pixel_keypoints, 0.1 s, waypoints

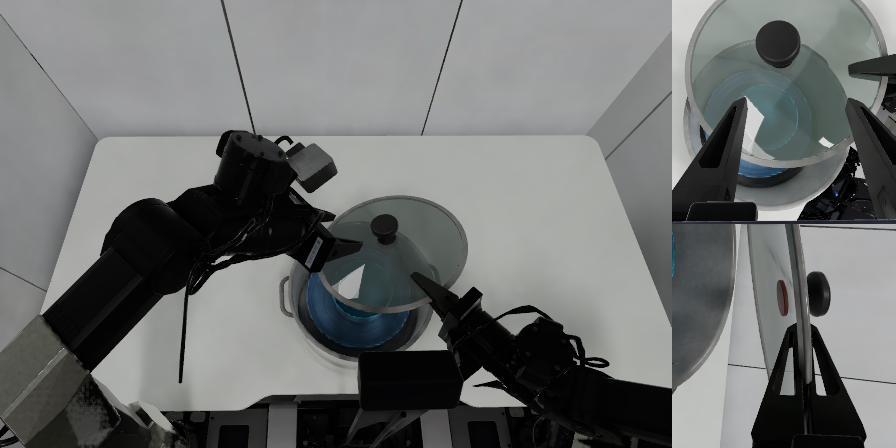R 120 82 587, -67 -61 43, -7 -52 -85, 6. L 6 10 540, 71 3 70, 57 56 -61, 64. Camera 764, 1 -47 -88

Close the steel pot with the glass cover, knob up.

R651675483581585471584576478 L430508494525540492486484497
